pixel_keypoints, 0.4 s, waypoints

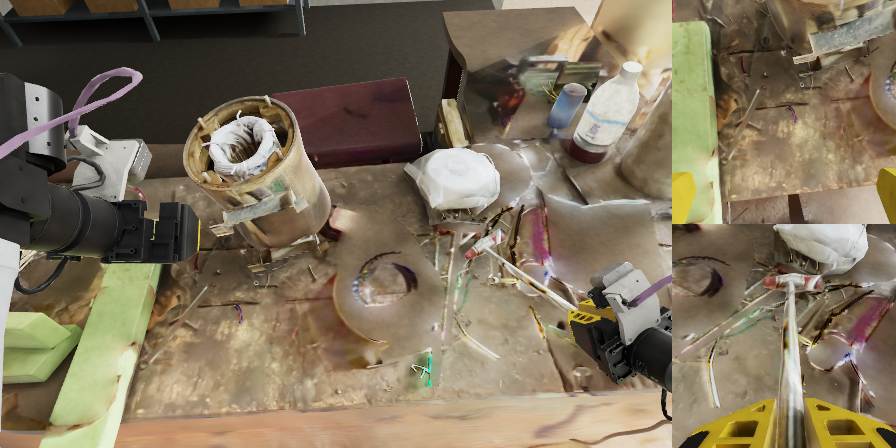R 333 122 568, -29 -26 92, 85 -50 13, 13. L -226 16 494, 10 14 98, 99 -1 -10, 94. Camera 706, -6 -60 -80

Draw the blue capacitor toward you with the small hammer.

R841713534759634535772631530
